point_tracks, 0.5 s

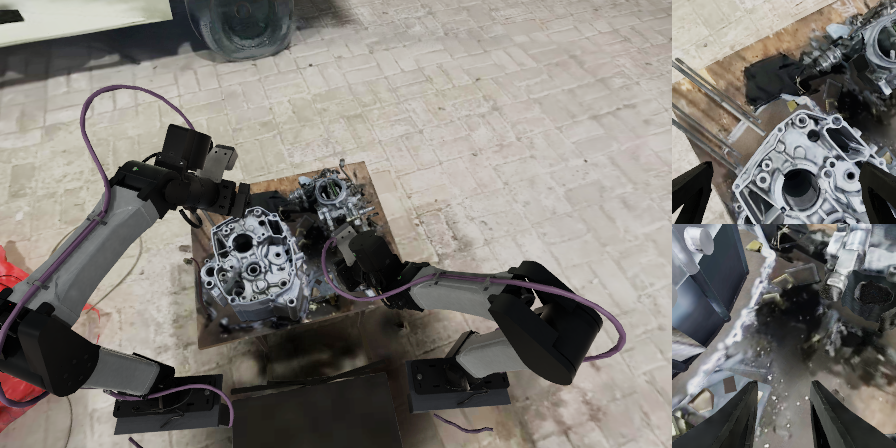R 11 82 874, -50 -14 85, 74 -57 35, 32. L -228 -58 780, 19 0 98, 96 20 -19, 90. Camera 872, 0 -52 -85
0: (370.1, 271.2, 0.771)
1: (332.4, 265.4, 0.865)
2: (348.8, 252.1, 0.883)
10: (195.9, 191.7, 0.662)
11: (251.8, 201.8, 0.769)
12: (205.0, 192.0, 0.790)

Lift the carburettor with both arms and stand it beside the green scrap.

0: (376.5, 269.6, 0.758)
1: (341.0, 255.7, 0.855)
2: (359.6, 245.4, 0.869)
10: (233.5, 185.5, 0.702)
11: (284.4, 197.7, 0.804)
12: (241.4, 184.5, 0.832)
